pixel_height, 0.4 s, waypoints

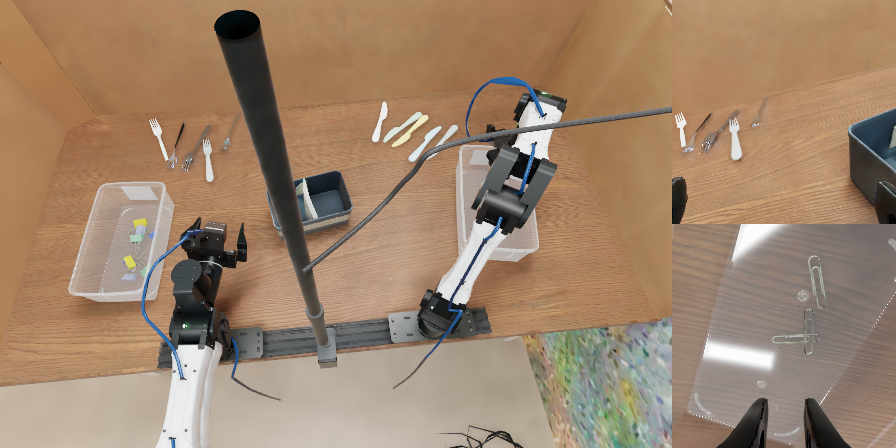R 402 836 561, -1 100 -4, 96 2 28, 20. L -282 784 405, 5 12 99, 98 19 -7, 93. Camera 965, -2 89 46, 100 2 0

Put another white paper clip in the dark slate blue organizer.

R495192052502498499499 L221225182500500500500
